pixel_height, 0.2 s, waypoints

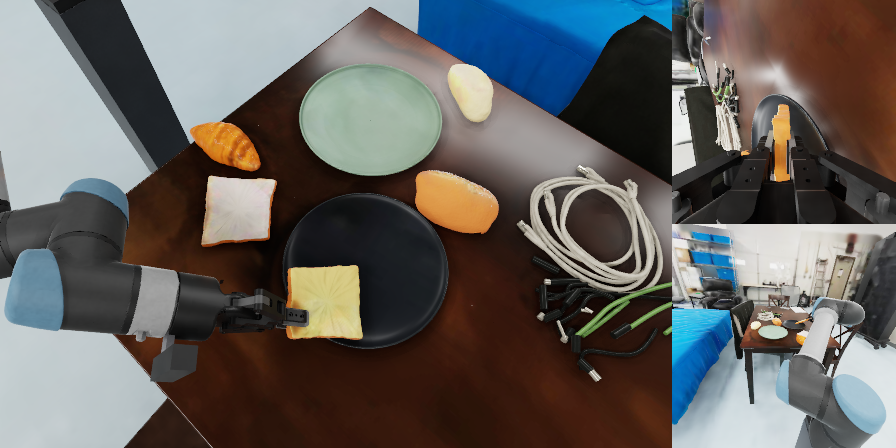R -58 570 149, 84 54 3, -54 84 -2, 9. Camera 652, 0 89 45, 100 0 0

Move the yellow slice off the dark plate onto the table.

R279325100500504499491
